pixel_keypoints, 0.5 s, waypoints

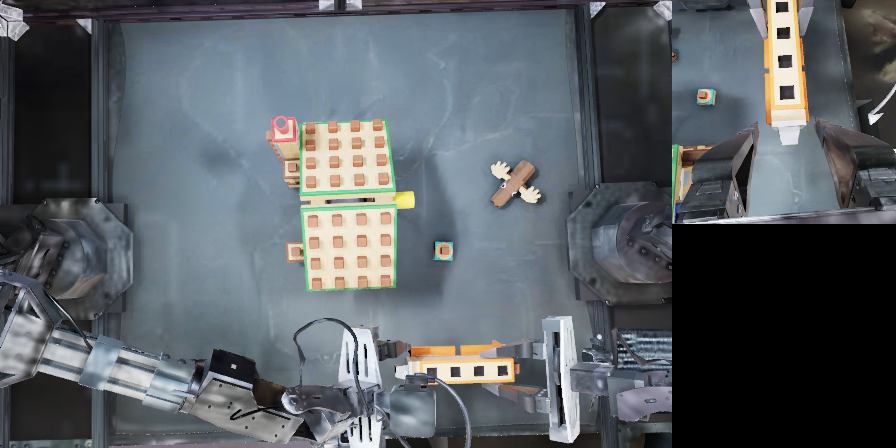R 211 200 677, -76 7 64, -3 -100 7, 31. L 95 201 676, 69 1 72, 5 100 -6, 55. Camera 856, -1 -7 -100

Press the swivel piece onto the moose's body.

R745734500651727501650705498 L534746501592761499589675499
